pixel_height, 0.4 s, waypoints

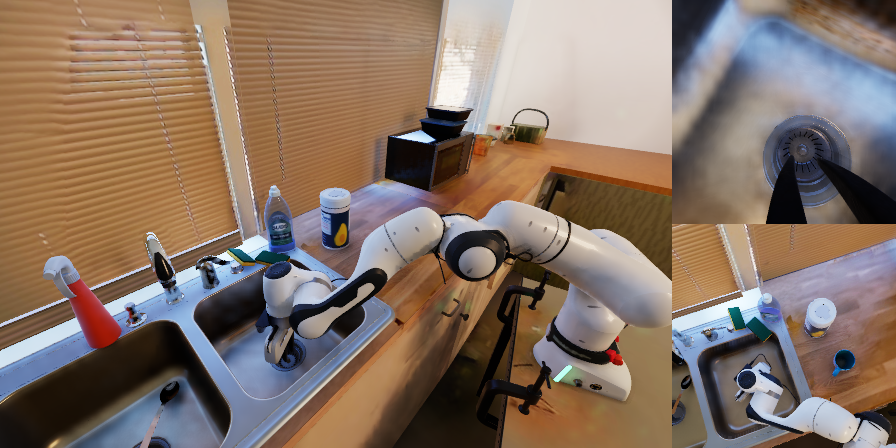R -157 794 575, -3 100 1, 26 -1 97, 31. Camera 855, 0 49 87, 100 1 0

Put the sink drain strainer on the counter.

R288358039500500501499
